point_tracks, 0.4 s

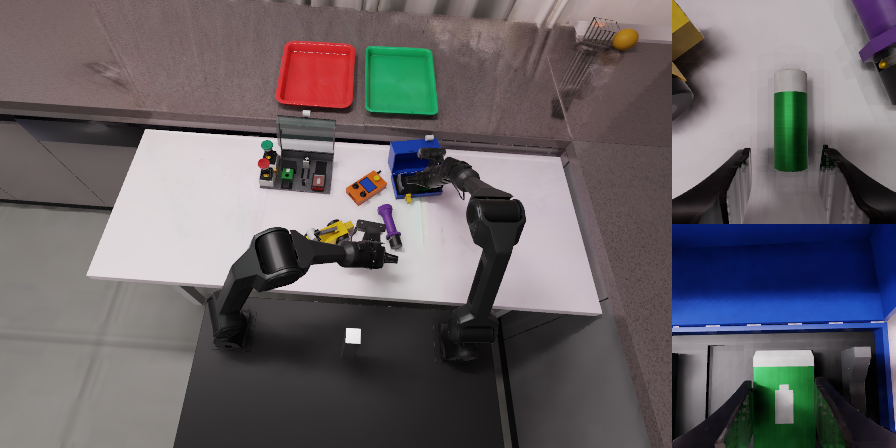R 282 -141 1163, -15 -1 99, 99 -6 15, 34. L 90 87 1035, 4 5 100, 98 17 -5, 39. Camera 995, 2 -46 -89
0: (438.9, 176.2, 1.045)
1: (414.8, 181.0, 1.159)
2: (430.6, 180.3, 1.167)
10: (369.3, 255.4, 0.915)
11: (377.3, 255.7, 1.033)
12: (357.1, 252.2, 1.036)

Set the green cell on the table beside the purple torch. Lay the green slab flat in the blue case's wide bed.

0: (438.8, 176.4, 1.046)
1: (419.7, 180.9, 1.163)
2: (425.6, 180.6, 1.166)
10: (349.9, 246.8, 0.868)
11: (362.8, 256.1, 0.981)
12: (342.9, 247.3, 0.991)
